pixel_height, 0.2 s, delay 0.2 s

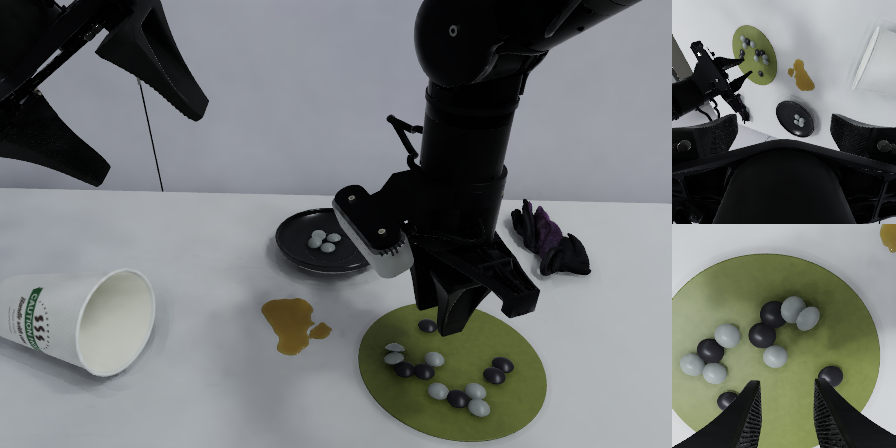R 89 283 333, -2 100 1, -38 -2 92, 27. L -136 134 340, 59 78 20, -81 55 21, 100. Camera 337, 1 52 86, 100 -1 0

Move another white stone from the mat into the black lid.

R442318048498497497501 L139135203
